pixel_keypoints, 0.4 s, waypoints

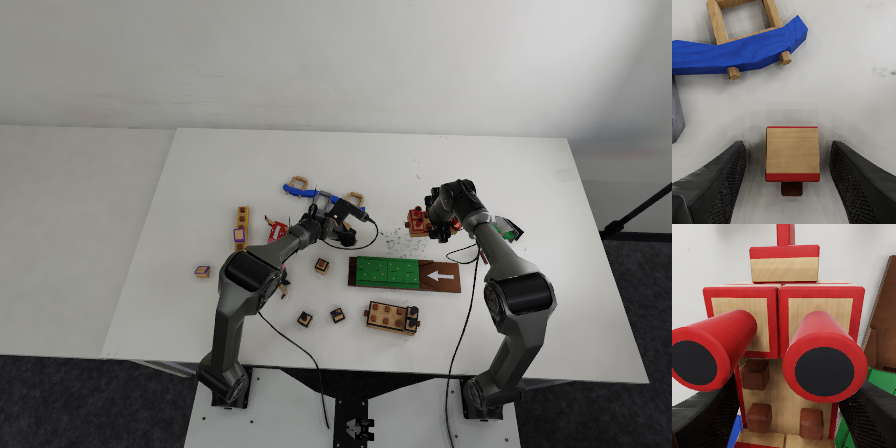R 265 -4 1004, 0 27 96, 7 96 -27, 66. L 19 19 1107, 31 6 95, 80 52 -30, 60. Camera 996, -1 -48 -88

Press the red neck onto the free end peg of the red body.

R608478500595486494597510505 L494506503517518504498500501
